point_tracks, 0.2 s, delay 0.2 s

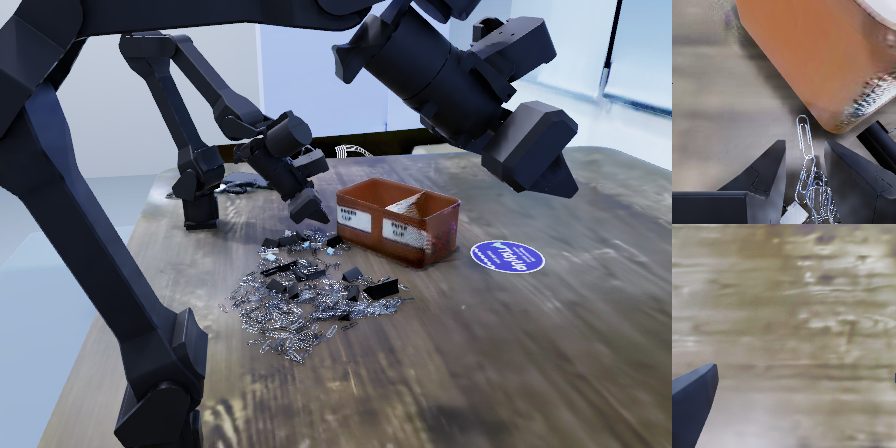R 181 -49 475, 77 51 39, 19 40 -90, 86. L -26 -14 1031, 64 64 43, 20 40 -89, 19. Camera 435, 0 -92 -40
0: (444.1, 89.8, 0.429)
1: (507.5, 153.8, 0.523)
2: (569.8, 190.2, 0.428)
10: (281.1, 175.4, 0.980)
11: (324.7, 220.7, 1.014)
12: (321.1, 212.9, 1.049)

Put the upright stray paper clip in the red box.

0: (444.0, 90.1, 0.429)
1: (507.5, 153.9, 0.523)
2: (569.6, 190.4, 0.428)
10: (285.6, 181.1, 0.983)
11: (328.6, 225.2, 1.021)
12: (325.1, 218.4, 1.051)
